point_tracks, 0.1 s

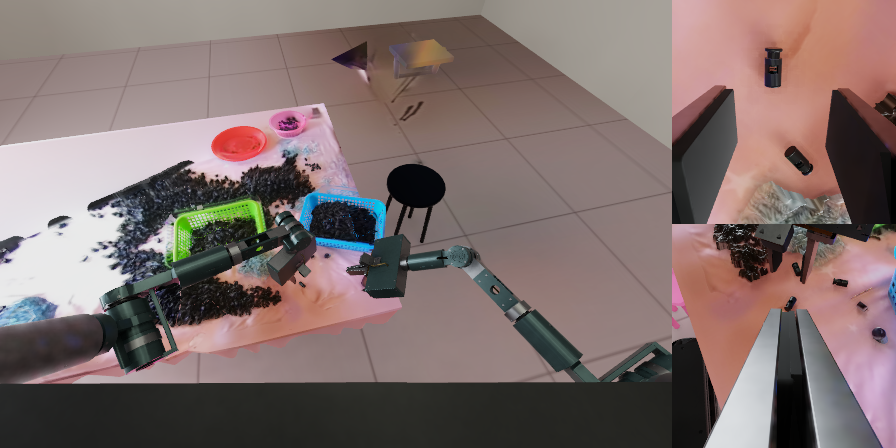R 45 128 791, -76 21 61, 25 -78 57, 0. L -122 161 918, 0 60 80, -62 63 -47, 35. Base. Camera 911, 0 -59 -80
0: (391.3, 265.6, 0.718)
1: (351.7, 274.1, 0.785)
2: (353.2, 267.7, 0.797)
10: (292.9, 255.5, 0.821)
11: (291.2, 281.2, 0.905)
12: (303.1, 268.9, 0.930)
base: (0.000, 0.000, 0.000)

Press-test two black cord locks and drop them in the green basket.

10: (294.6, 259.4, 0.853)
11: (292.9, 283.4, 0.937)
12: (304.3, 271.9, 0.962)
